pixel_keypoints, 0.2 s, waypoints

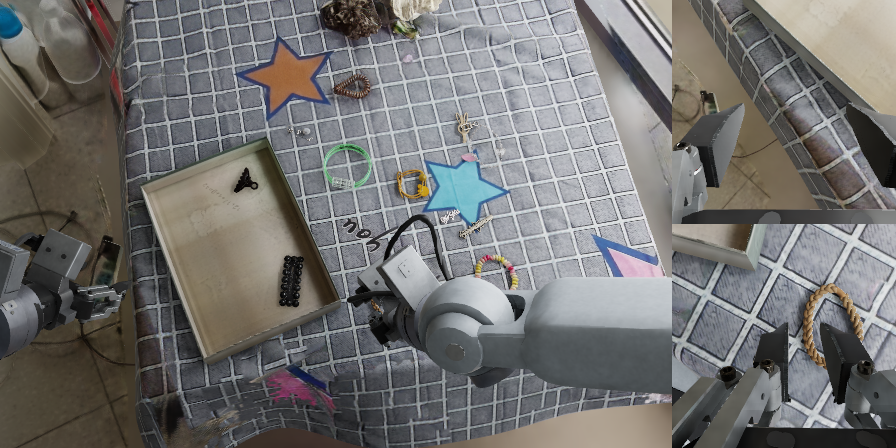R 63 125 957, -23 8 97, 78 -58 23, 22. L -307 68 885, 20 -16 97, 92 36 -14, 69. Camera 972, 0 -36 -93

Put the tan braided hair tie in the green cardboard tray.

R570637520534642518554619517 L215612500301595500241557500
